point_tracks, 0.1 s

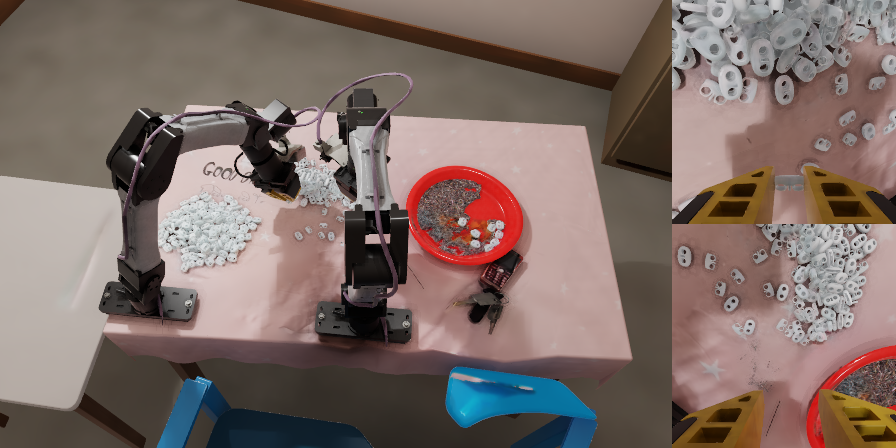R 49 -79 1207, -1 37 93, 64 -71 29, 31. L -109 -63 1329, 36 61 70, 85 10 -52, 16. Camera 1162, 0 -52 -85
0: (363.1, 158.3, 1.096)
1: (352.1, 194.4, 1.200)
2: (367.5, 177.5, 1.215)
10: (264.7, 160.1, 1.245)
11: (294.8, 196.8, 1.320)
12: (282.1, 195.7, 1.338)

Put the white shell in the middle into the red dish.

0: (341.7, 177.0, 1.149)
1: (342.0, 216.9, 1.244)
2: (345.9, 196.8, 1.266)
10: (248.0, 149.5, 1.235)
11: (292.3, 179.9, 1.290)
12: (285.7, 178.4, 1.315)
